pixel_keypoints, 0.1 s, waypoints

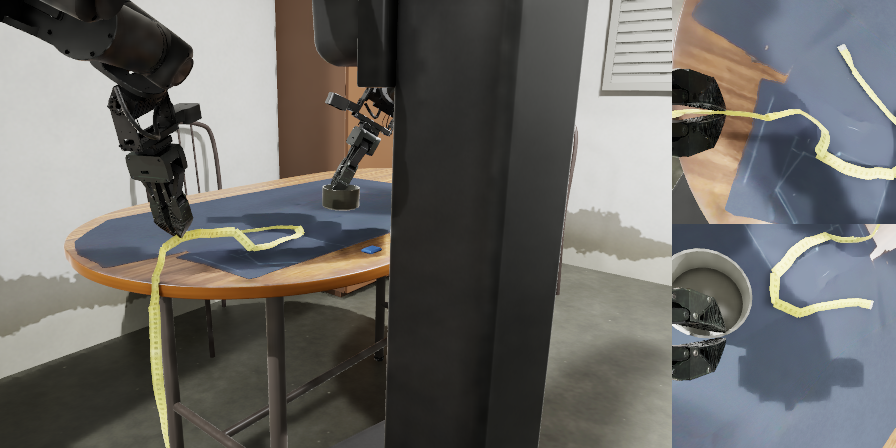R -4 -79 1298, -49 86 12, -21 -24 95, 7. L -285 17 960, 10 86 51, 93 9 -35, 3. Camera 329, 0 -97 -25

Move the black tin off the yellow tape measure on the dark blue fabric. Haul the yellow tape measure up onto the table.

R534386509511451512509449506 L325424500346515501339514499
